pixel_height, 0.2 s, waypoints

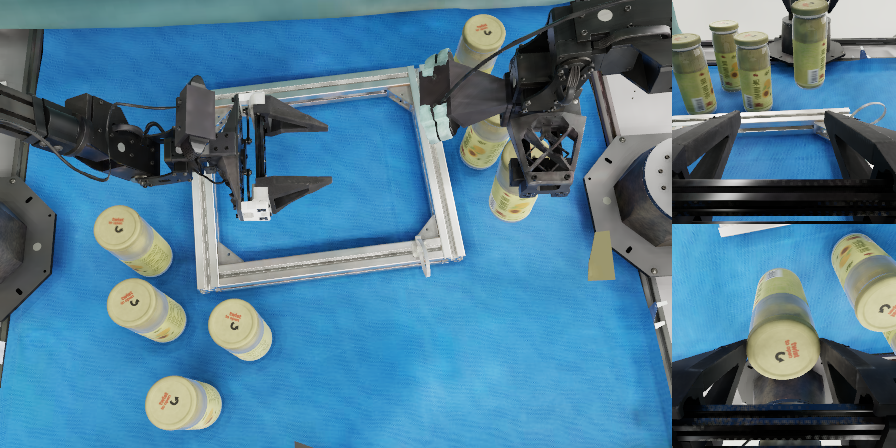R 204 597 284, 11 99 0, 2 0 100, 54. L -31 639 307, 100 5 7, 7 1 -100, 63. Camera 784, -1 95 32, 100 1 0

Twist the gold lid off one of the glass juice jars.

R486134217497510504487 L324153131499498500500
